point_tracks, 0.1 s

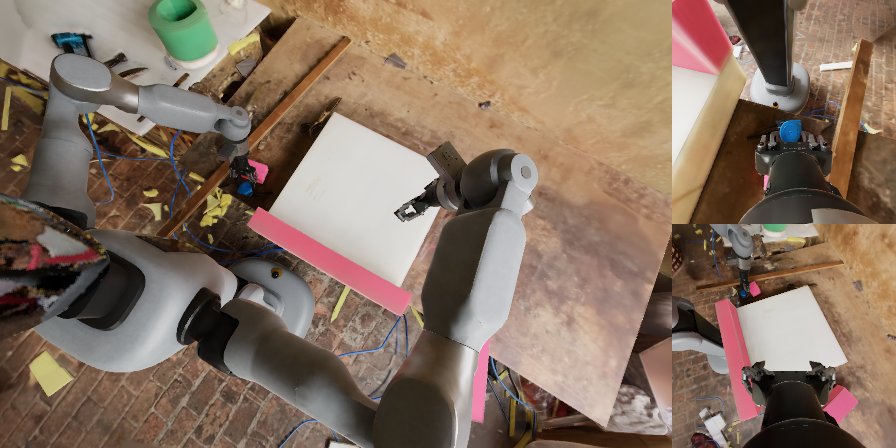R 184 -58 728, -19 2 98, 77 -61 16, 101. L -349 -140 1130, -11 59 80, -96 -27 7, 54. Camera 1072, 0 -26 -97
0: (434.6, 195.7, 0.610)
1: (391.4, 215.6, 0.718)
2: (426.7, 186.8, 0.738)
10: (241.8, 165.0, 1.034)
11: (237.7, 185.6, 1.133)
12: (255.5, 190.5, 1.128)

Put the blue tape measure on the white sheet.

0: (434.5, 195.7, 0.610)
1: (391.3, 215.7, 0.718)
2: (426.8, 186.8, 0.738)
10: (238.6, 161.2, 1.011)
11: (239.8, 184.0, 1.109)
12: (248.0, 186.2, 1.106)
